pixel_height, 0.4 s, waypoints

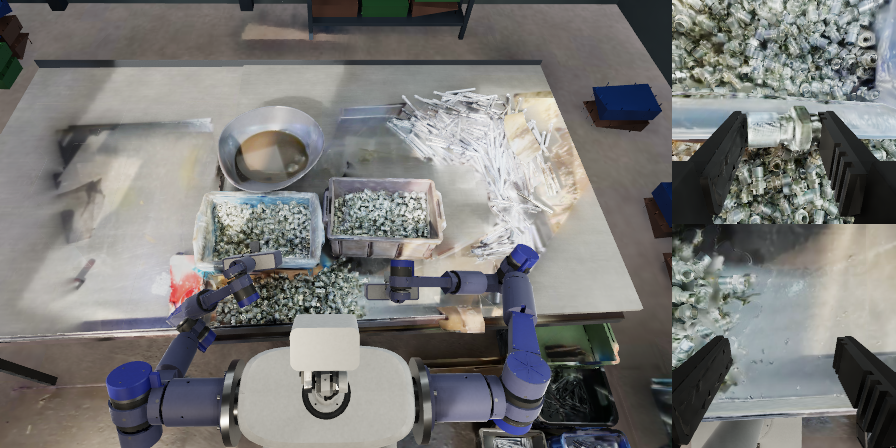R 171 1209 493, 0 90 43, 100 -1 1, 49. L -218 1133 564, 8 84 54, 99 -13 7, 33. Camera 1334, 1 85 52, 100 -1 0

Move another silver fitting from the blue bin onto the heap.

R386289125500500500501 L265291139504510504467
